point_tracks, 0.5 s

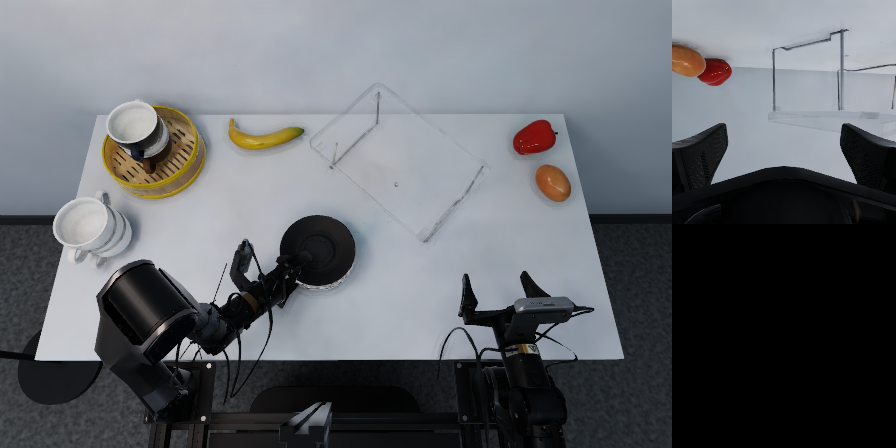R 291 102 753, -2 -77 64, -100 5 2, 100. L -77 95 858, 62 -41 67, -33 64 70, 80. Camera 881, 0 -37 -93
0: (515.8, 342.8, 0.676)
1: (529.0, 278.7, 0.752)
2: (462.7, 281.8, 0.754)
10: (255.8, 300.7, 0.778)
11: (292.9, 282.6, 0.893)
12: (305.6, 255.5, 0.824)

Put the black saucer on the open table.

0: (515.8, 342.8, 0.676)
1: (529.0, 278.7, 0.751)
2: (462.7, 281.8, 0.754)
10: (239.0, 296.8, 0.692)
11: (274.1, 288.6, 0.815)
12: (294.8, 254.0, 0.763)
